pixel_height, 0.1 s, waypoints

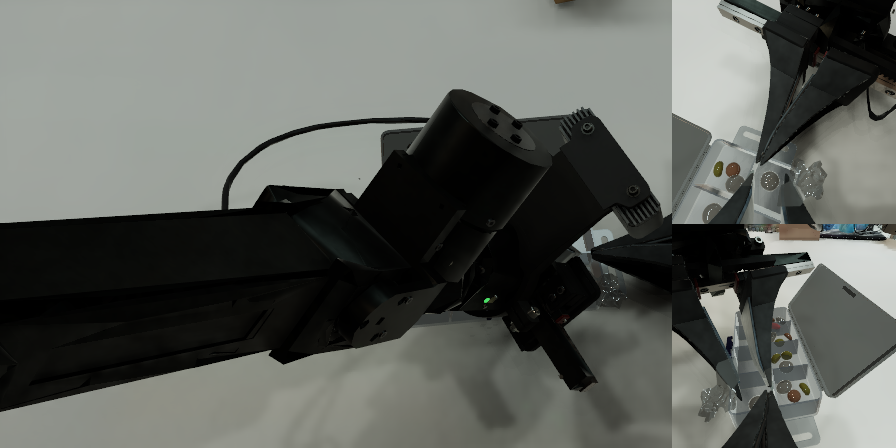R 180 665 351, -97 22 8, 8 0 100, 0. L 153 664 338, 66 68 31, 43 -1 -90, 18. Camera 695, 0 87 49, 100 0 0

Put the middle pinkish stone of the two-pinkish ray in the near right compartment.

R613268017499499493500 L525250059497492505499
